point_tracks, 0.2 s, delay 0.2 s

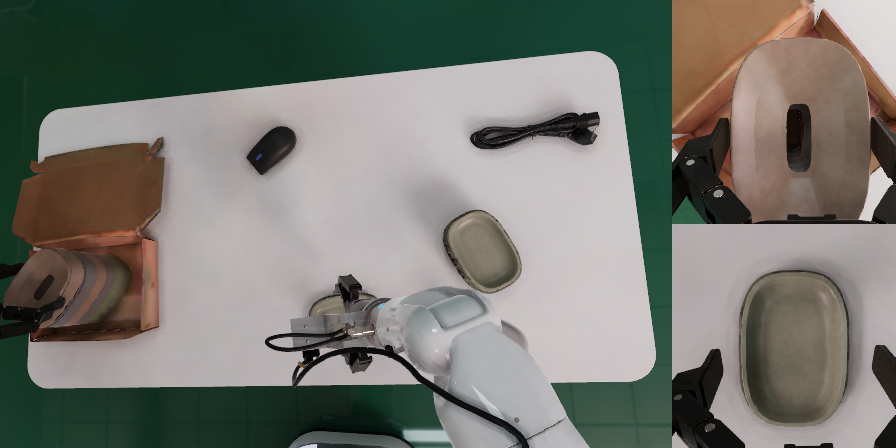R 9 175 837, -23 19 96, -14 -98 16, 103. L -499 102 807, 39 -24 89, 80 57 -20, 96. Camera 894, -16 -13 -98
0: (360.0, 323.4, 0.723)
1: (346.2, 357.6, 0.828)
2: (336.5, 287.7, 0.847)
10: (-30.5, 311.8, 0.700)
11: (68.5, 303.8, 0.795)
12: (22.7, 263.8, 0.819)

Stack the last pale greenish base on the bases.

0: (359.8, 323.2, 0.723)
1: (346.2, 357.6, 0.828)
2: (336.3, 287.7, 0.847)
10: (-33.1, 312.9, 0.700)
11: (63.7, 302.3, 0.796)
12: (23.3, 267.1, 0.817)
